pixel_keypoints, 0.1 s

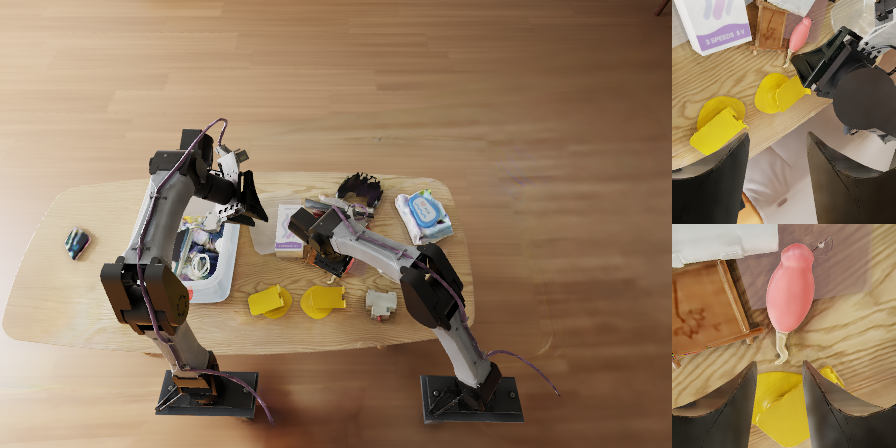R -5 121 996, 18 25 95, 85 45 -28, 33. L -185 -14 872, 61 23 76, 79 -23 -56, 43. Camera 961, 0 -53 -85

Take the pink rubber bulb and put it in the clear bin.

R490564517493568514506580515 L378471500430487502414495498
